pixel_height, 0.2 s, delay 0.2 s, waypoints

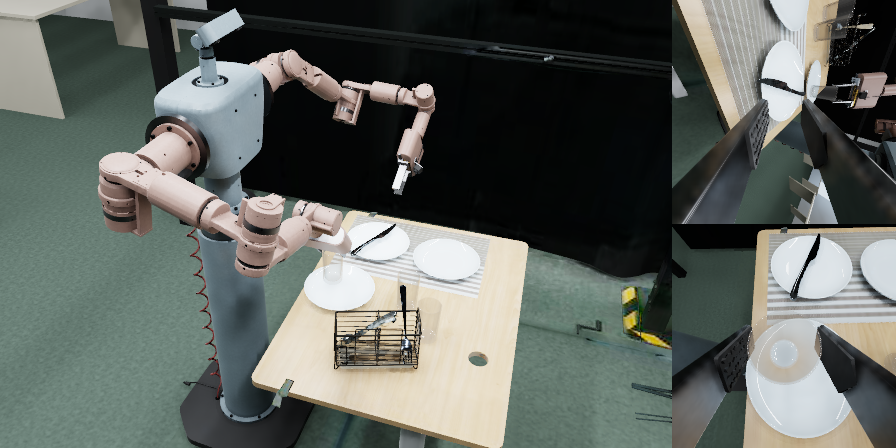R -9 1006 1340, 22 77 59, 94 0 -35, 60. L 201 1005 1676, -34 55 -76, -24 -83 -50, 30. Camera 1123, 0 56 83, 100 0 0

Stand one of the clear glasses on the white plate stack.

R333253110500500501465 L398188117500500501501
